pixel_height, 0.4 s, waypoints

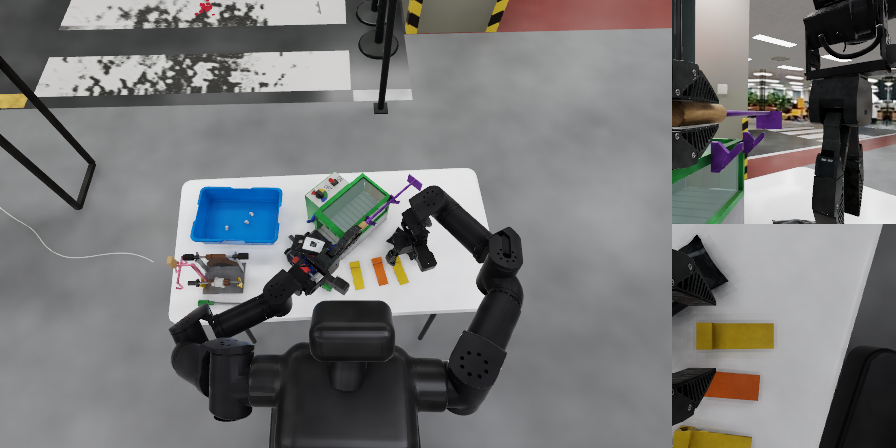R 220 1278 544, 1 100 0, -95 1 -32, 61. L 60 1145 588, 65 1 76, -1 100 -1, 20. Camera 1377, -1 88 47, 100 1 0

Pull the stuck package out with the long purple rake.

R402260098500500500499 L360229207500499499486
